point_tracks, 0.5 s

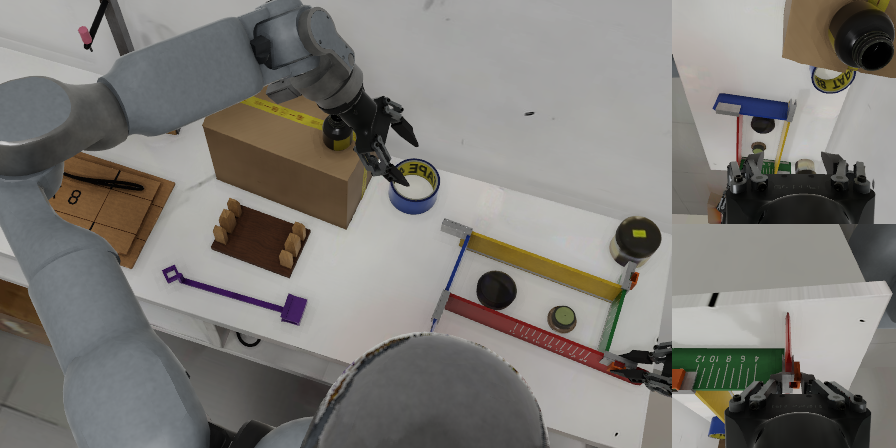R 446 222 1277, -65 6 76, -40 82 -40, 21. L 110 -91 1222, 57 48 66, 23 -87 44, 70. Camera 1300, 0 -44 -90
0: (694.1, 371.1, 1.187)
1: (622.4, 353.6, 1.286)
2: (615.8, 377.0, 1.269)
10: (365.5, 118.1, 1.142)
11: (414.8, 138.7, 1.241)
12: (403.5, 188.9, 1.202)

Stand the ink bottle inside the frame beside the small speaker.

0: (694.3, 371.1, 1.187)
1: (620.9, 359.4, 1.282)
2: (617.7, 370.8, 1.273)
10: (327.3, 89.6, 1.134)
11: (377.1, 110.0, 1.237)
12: (367.9, 160.4, 1.198)
